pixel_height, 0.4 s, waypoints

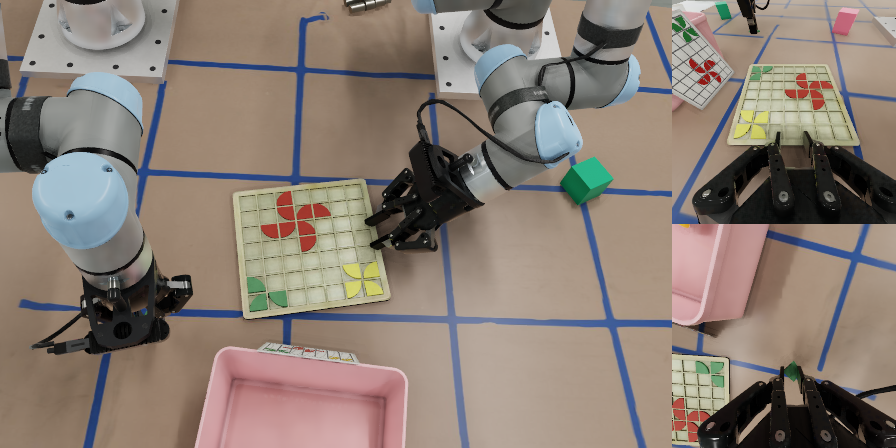R -197 768 284, 0 100 1, -97 1 -24, 23. L 117 798 445, -70 71 -12, -16 0 99, 39. Camera 817, 6 87 50, 100 -7 0

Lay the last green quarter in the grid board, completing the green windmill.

R182311044500439500477 L376232019500500500499
